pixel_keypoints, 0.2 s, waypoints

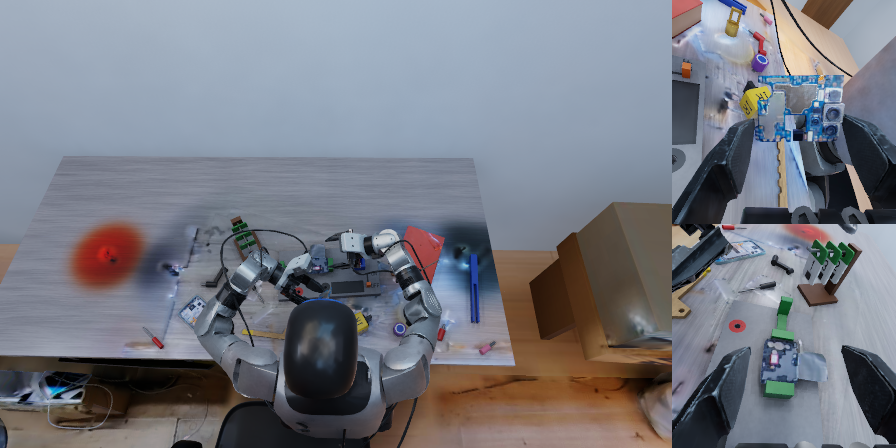R -16 80 1018, -90 20 39, -9 -95 28, 66. L -43 188 932, 85 52 10, -18 47 -87, 63. Camera 1049, -2 -50 -87

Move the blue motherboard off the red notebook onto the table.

R521528502493572525490525538 L444579496478630545482610501
